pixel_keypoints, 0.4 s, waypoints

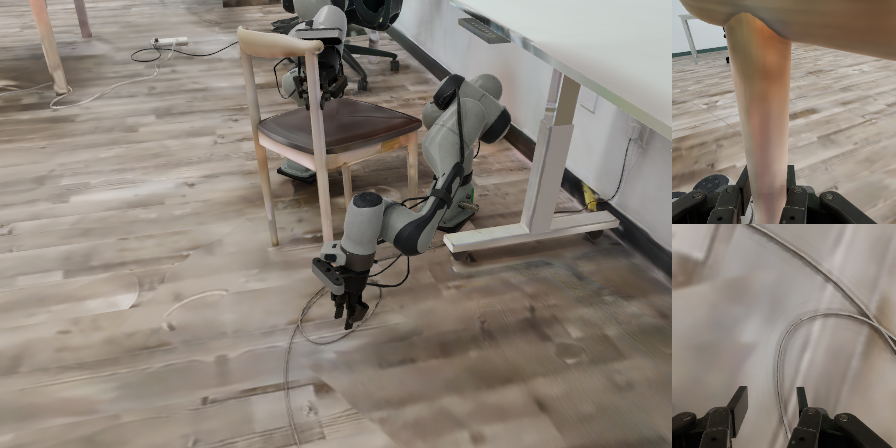R 20 250 1489, -16 87 47, -54 -47 70, 44. L -50 -286 1365, -13 81 -57, -98 -4 18, 31. Camera 1107, 0 -83 -56

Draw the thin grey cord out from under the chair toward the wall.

R515587500514655499500630502 L487262495475309492483309496
